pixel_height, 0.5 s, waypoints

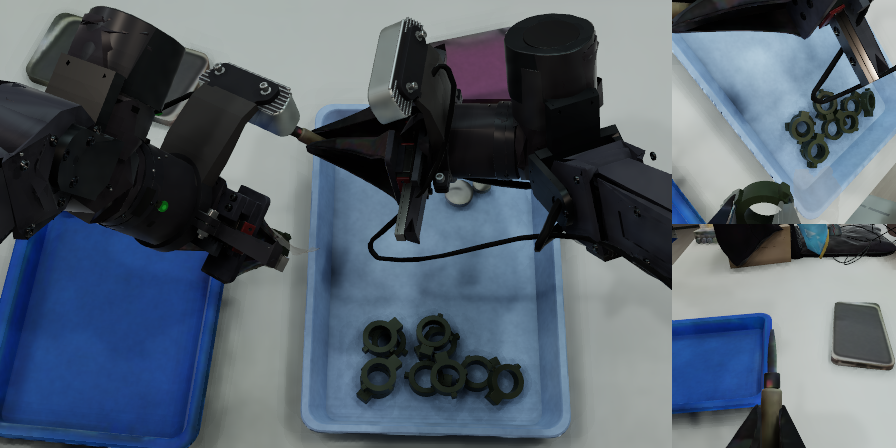R -34 752 460, -97 20 16, 17 8 98, 10. L -75 720 358, 52 84 12, 72 -36 -59, 26. Camera 860, -3 89 46, 100 3 0

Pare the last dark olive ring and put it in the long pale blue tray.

R441063093484534461490 L466309087491469528474
